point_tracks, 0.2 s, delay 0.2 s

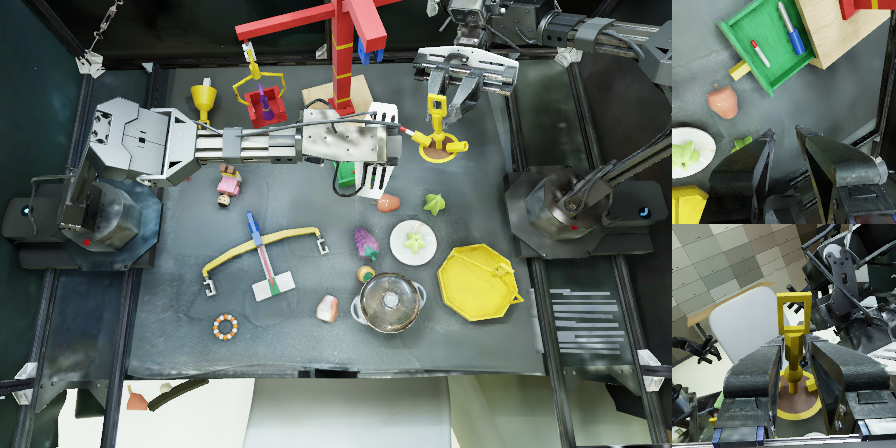R 148 -153 566, -49 80 -35, -84 -31 45, 15. L 86 -127 734, 12 -11 99, 16 -98 -12, 16. Camera 828, 0 -29 -96
0: (469.0, 63.5, 0.608)
1: (450.3, 120.4, 0.558)
2: (427.1, 115.8, 0.573)
10: (382.0, 151.5, 0.616)
11: (383.7, 146.8, 0.732)
12: (380.4, 165.8, 0.736)

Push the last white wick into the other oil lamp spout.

0: (468.5, 64.7, 0.607)
1: (444.0, 121.0, 0.560)
2: (430.8, 118.2, 0.569)
10: (373.7, 135.8, 0.668)
11: (371.0, 149.2, 0.789)
12: (371.1, 165.9, 0.785)
